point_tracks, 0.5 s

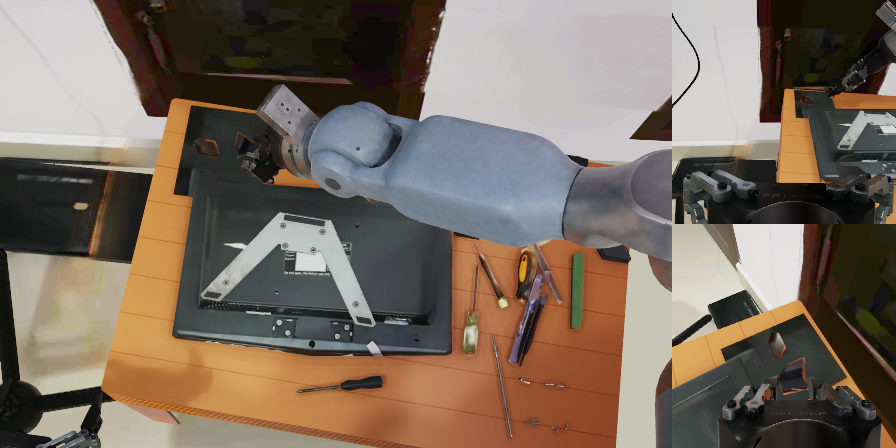R -121 -104 1163, -47 -8 88, 57 -78 24, 33. L -312 179 935, 13 -59 80, 99 12 -7, 103. Camera 1135, 0 -29 -96
0: (284.8, 149.2, 1.057)
1: (237.4, 163.9, 1.156)
2: (260.0, 135.1, 1.169)
10: (9.8, 473.2, 0.839)
11: (110.6, 391.7, 0.930)
12: (4.0, 377.3, 0.940)

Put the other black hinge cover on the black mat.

0: (280.5, 152.4, 1.080)
1: (236.1, 164.9, 1.181)
2: (255.6, 140.1, 1.192)
